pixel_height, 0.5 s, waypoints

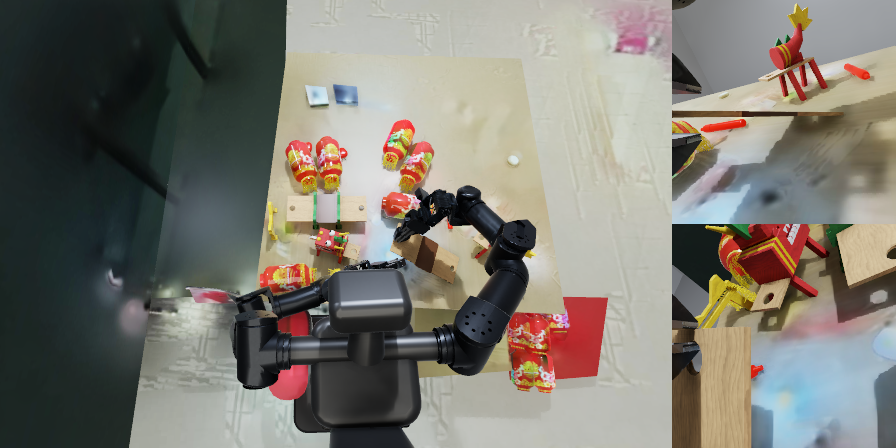R 222 1143 336, -58 72 -37, 81 50 -29, 11. L 225 1182 251, 84 39 38, -47 87 16, 31. Camera 1326, -1 95 32, 100 1 0

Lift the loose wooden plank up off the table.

R398237183500500500489 L410258122500500500501
